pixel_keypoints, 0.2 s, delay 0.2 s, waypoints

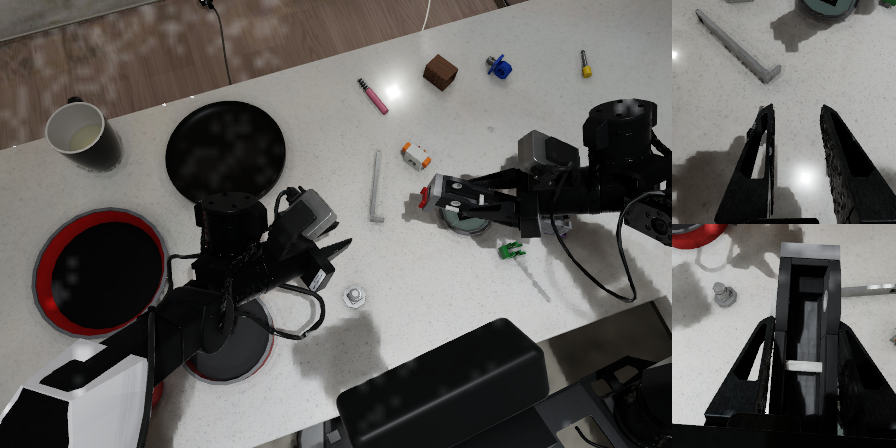R 182 -34 610, -88 5 47, 19 -87 45, 34. L 4 15 631, 69 -28 66, 61 72 -33, 26. Camera 718, 0 -32 -95

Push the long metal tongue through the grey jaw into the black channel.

R779447451672449502676432476 L474554502530521536508494526
